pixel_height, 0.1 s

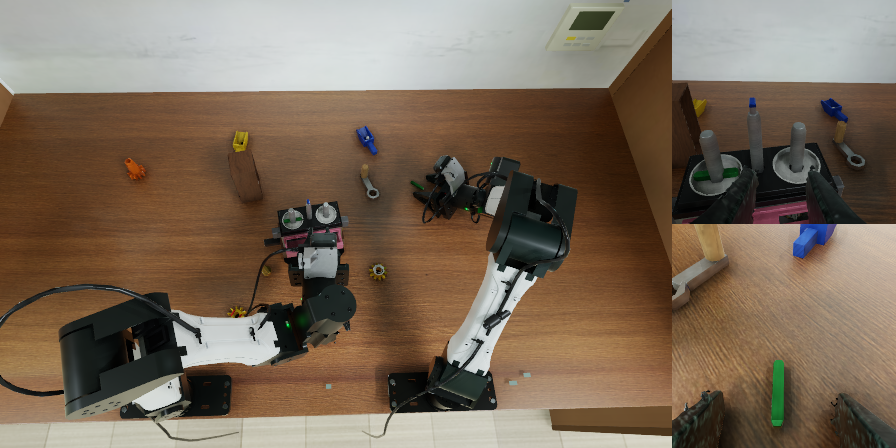R 226 865 509, -72 46 53, 59 -1 81, 56. L -20 699 307, -1 12 99, 100 -1 1, 27. Camera 878, 1 90 43, 100 -2 0

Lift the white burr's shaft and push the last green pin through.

R425187013500500500497 L320235179500500500501
